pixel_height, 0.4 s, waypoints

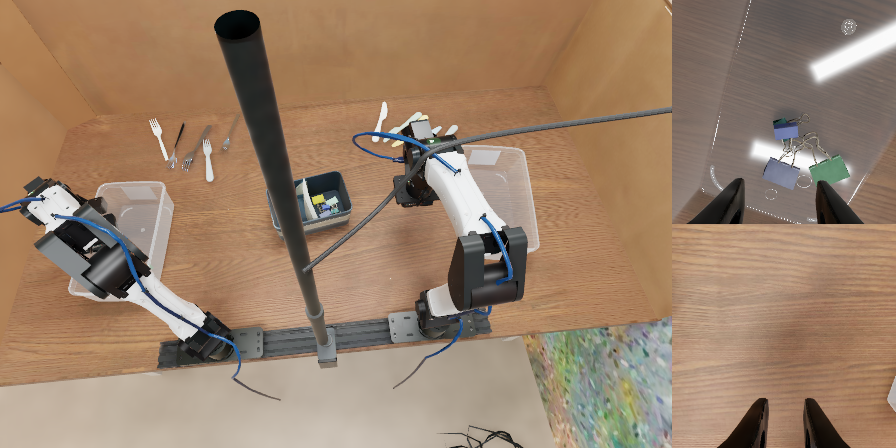R 164 801 474, -1 99 16, 100 0 10, 19. L -579 862 393, -7 100 6, 93 4 36, 36. Camera 965, -2 89 46, 100 2 0

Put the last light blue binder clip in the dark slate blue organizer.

R411201164500500500501 L119253062497502499499
